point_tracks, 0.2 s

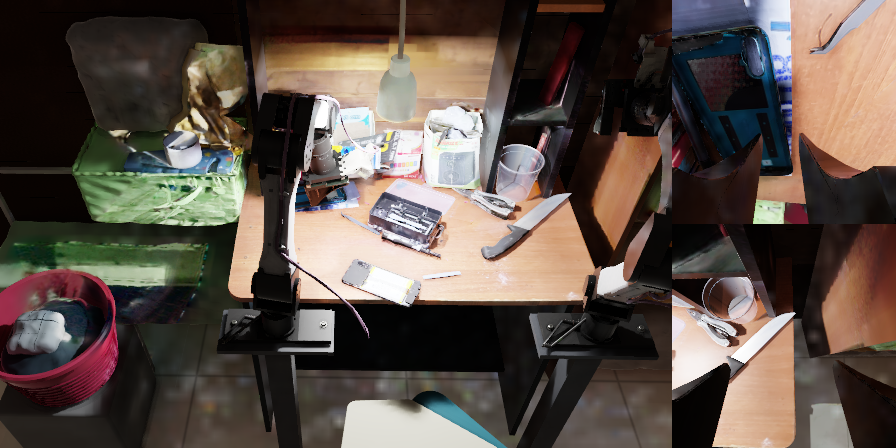R 550 -191 1184, -1 -22 98, 100 2 1, 87. L -48 -66 1446, 17 64 75, 9 74 -66, 30. Camera 1033, 0 -70 -72
0: (652.5, 129.6, 1.067)
1: (593.1, 124.8, 1.183)
2: (648.0, 126.0, 1.185)
10: (305.1, 159.5, 1.357)
11: (316.5, 203.9, 1.429)
12: (315.0, 188.7, 1.463)

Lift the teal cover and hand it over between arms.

0: (652.5, 129.7, 1.067)
1: (593.1, 124.8, 1.183)
2: (648.0, 126.0, 1.185)
10: (305.0, 164.4, 1.366)
11: (316.2, 209.3, 1.436)
12: (314.7, 194.4, 1.471)
